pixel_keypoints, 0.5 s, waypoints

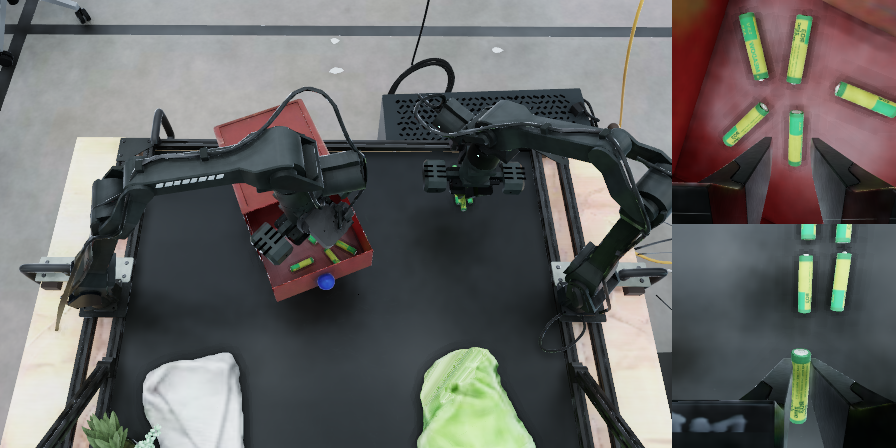R 258 -58 1081, -3 42 91, 100 2 2, 9. L -44 7 918, 12 39 91, -68 70 -21, 21. Camera 1037, -1 -42 -91

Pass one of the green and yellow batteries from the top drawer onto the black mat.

R642410503623456503633456502 L462461500467517501482496499
